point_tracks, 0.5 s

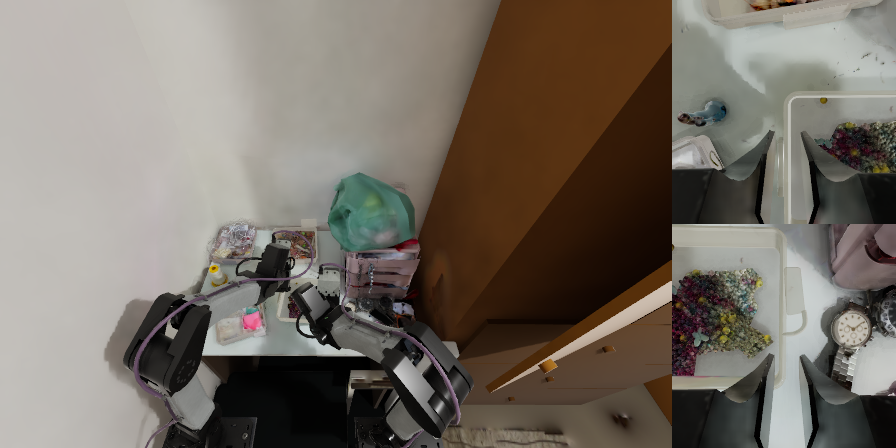R -24 255 860, 6 -10 99, 100 5 -6, 20. L -175 186 925, 3 -1 100, 100 7 -3, 20. Camera 866, 2 -69 -73
0: (323.9, 326.7, 0.741)
1: (321.4, 307.9, 0.861)
2: (334.5, 308.7, 0.859)
10: (273.1, 290.1, 0.805)
11: (288.4, 281.6, 0.924)
12: (276.2, 280.6, 0.926)

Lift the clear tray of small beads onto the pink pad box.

0: (322.8, 329.9, 0.761)
1: (320.2, 310.3, 0.881)
2: (333.0, 311.2, 0.879)
10: (274.1, 293.5, 0.826)
11: (289.4, 283.8, 0.945)
12: (277.7, 282.8, 0.946)
